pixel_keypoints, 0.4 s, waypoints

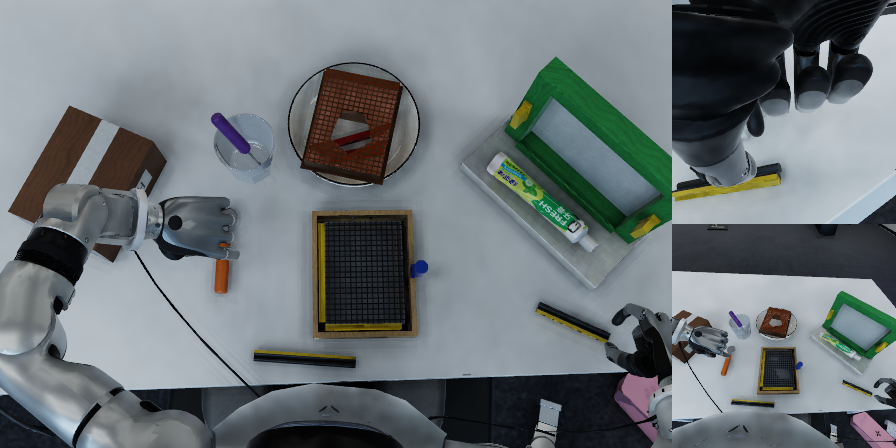R 350 139 904, -52 -2 85, -42 88 -24, 25, tips 6 -74 136, 5 -112 136, 13 -74 87, 27 -78 83, 40 -81 75. L -159 32 910, -1 25 97, 100 3 0, 30, tips -5 74 134, -6 117 133, 5 79 82, 19 82 79, 34 82 75. Camera 947, 0 -25 -97

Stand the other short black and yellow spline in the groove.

R848689537769641533757692532t500500500i500501500 L358502500397538500354536500t500500500i500499500
